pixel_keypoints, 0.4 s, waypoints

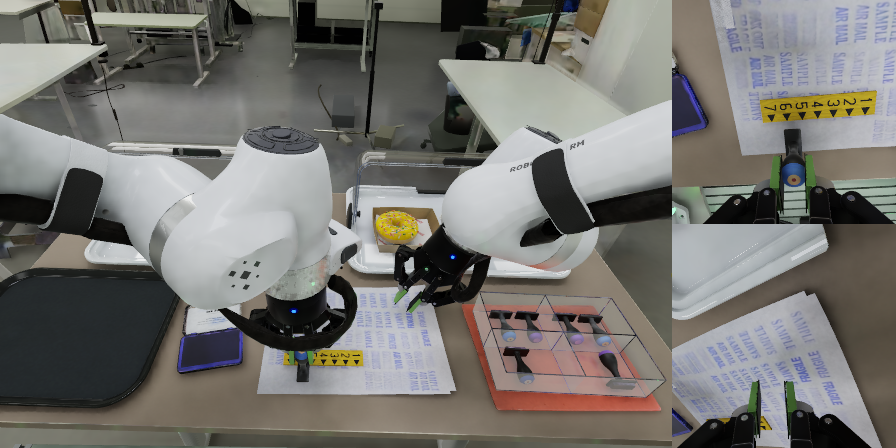R 124 134 674, -42 70 58, 82 57 -10, 24. L -50 189 561, 0 78 63, 100 0 1, 23. Camera 573, 3 -78 -63

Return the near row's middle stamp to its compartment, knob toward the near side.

R626500443567560445587594420 L471541519510619507497625514
